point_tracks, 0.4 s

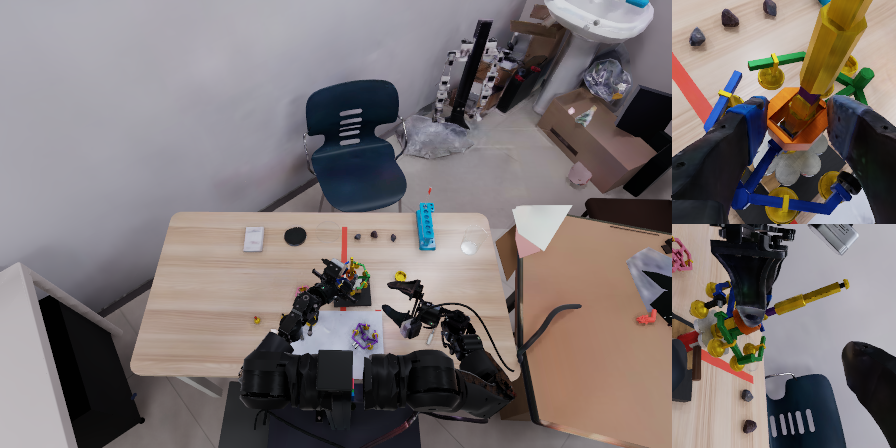R 141 203 1099, -89 -33 32, 10 -82 -57, 80. L 46 152 1196, 63 -35 70, 76 48 -44, 32. Camera 1249, -2 -53 -85
0: (427.2, 313.4, 1.062)
1: (383.1, 308.4, 1.128)
2: (389.4, 283.2, 1.071)
10: (325.6, 292.0, 1.113)
11: (357.5, 278.1, 1.185)
12: (344.4, 269.1, 1.208)

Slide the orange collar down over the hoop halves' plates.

0: (427.1, 313.4, 1.061)
1: (383.0, 308.5, 1.128)
2: (389.3, 283.0, 1.071)
10: (328.8, 290.0, 1.100)
11: (355.2, 273.8, 1.185)
12: (350.0, 270.1, 1.192)
